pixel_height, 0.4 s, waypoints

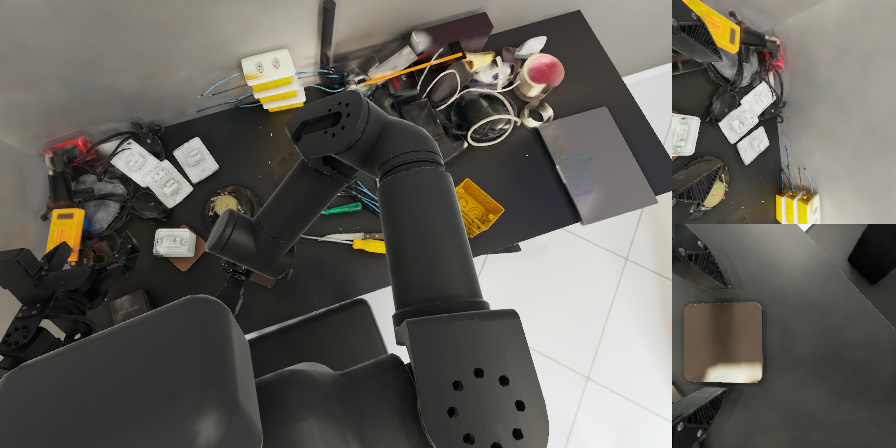R -180 889 122, 0 100 0, -93 0 38, 106. L -435 644 146, -15 55 82, 98 0 18, 108. Camera 887, 0 97 25, 100 0 0

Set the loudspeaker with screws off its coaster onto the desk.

R252255099500503501499
